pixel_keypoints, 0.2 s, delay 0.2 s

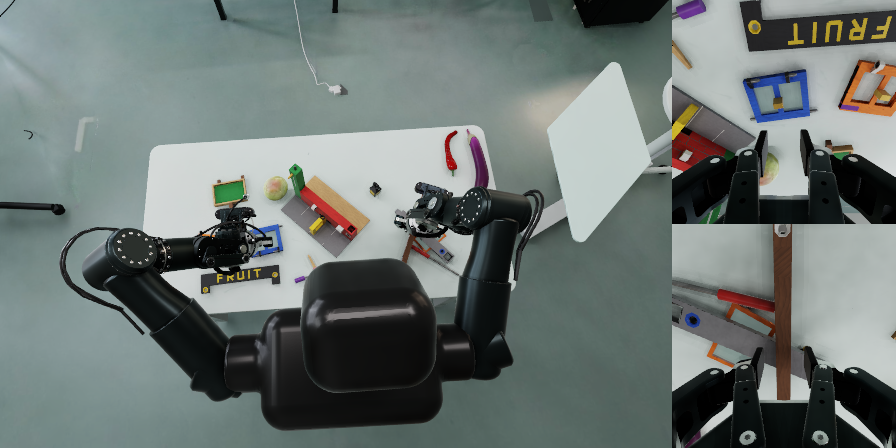R 241 20 1196, 7 17 98, -94 -31 12, 42. L -236 51 1103, -2 -1 100, -100 6 -2, 32. Camera 1214, -1 -31 -95

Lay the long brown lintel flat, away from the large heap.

R583501506588516505566505506 L408530500410527500426526500
